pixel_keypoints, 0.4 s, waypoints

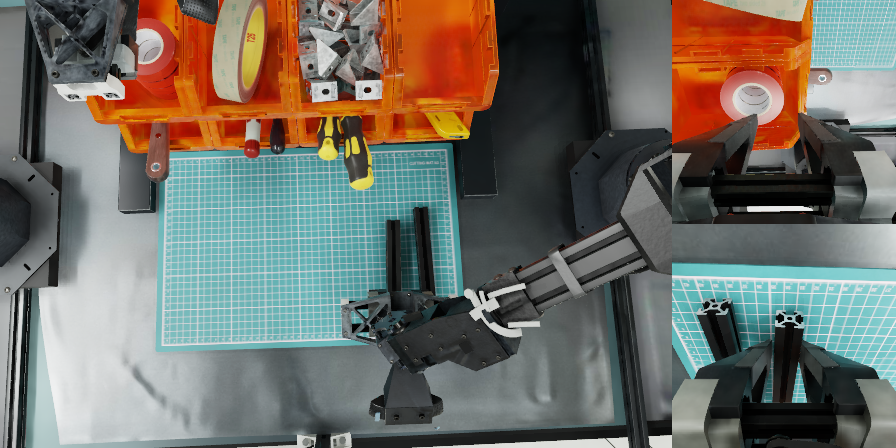R 83 113 776, 1 -5 100, -100 4 2, 19. L -196 -162 509, 0 18 98, 4 98 -18, 33. Camera 810, -1 -18 -98

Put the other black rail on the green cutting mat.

R567648500565617500551619500 L257165599309303578309236575
